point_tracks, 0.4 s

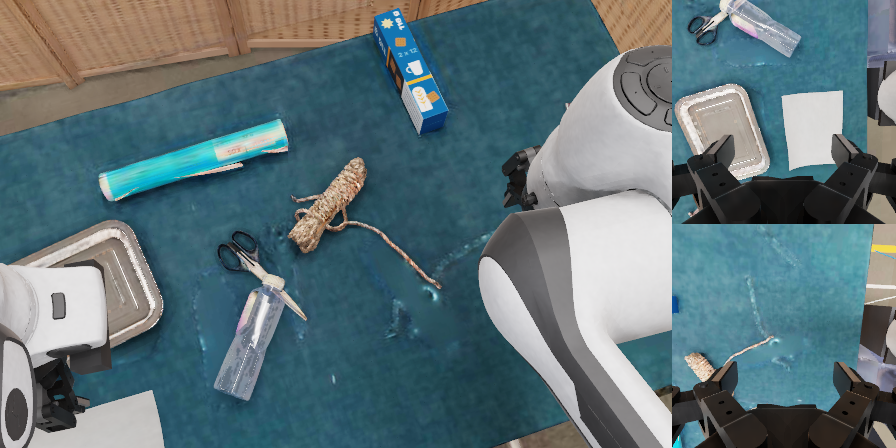R 209 16 715, 2 31 95, 32 90 -29, 85. L -269 140 685, 1 35 94, 20 92 -35, 85. Camera 995, 0 -34 -94
0: (564.8, 201.6, 0.601)
1: (510.7, 195.9, 0.730)
2: (550.1, 284.3, 0.700)
10: (22.1, 337.2, 0.572)
11: (78.4, 410.9, 0.667)
12: (72.1, 310.5, 0.703)

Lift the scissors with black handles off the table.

0: (461.5, 152.5, 0.650)
1: (409.5, 168.7, 0.775)
2: (482.7, 222.9, 0.752)
